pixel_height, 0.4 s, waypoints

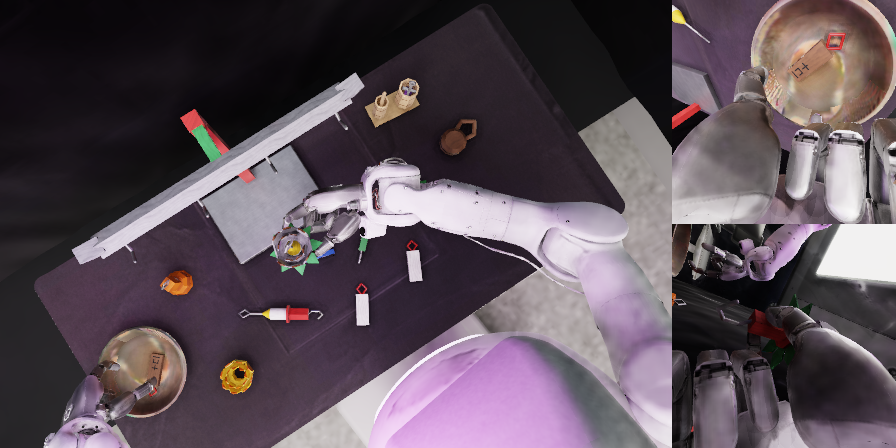R -65 843 19, -53 1 -85, 83 -21 -52, 14, tips -47 -82 193, -45 -105 193, -27 -77 97, -7 -80 91, 11 -88 81. L -394 956 -232, 34 94 5, -92 33 20, 79, tips -59 51 196, -60 143 197, -27 77 97, -6 80 92, 12 87 83. Camera 1045, 0 100 8, 100 0 0

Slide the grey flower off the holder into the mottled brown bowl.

R298250201500500500486t500500500 L179332152539526474503t500500500i500500500
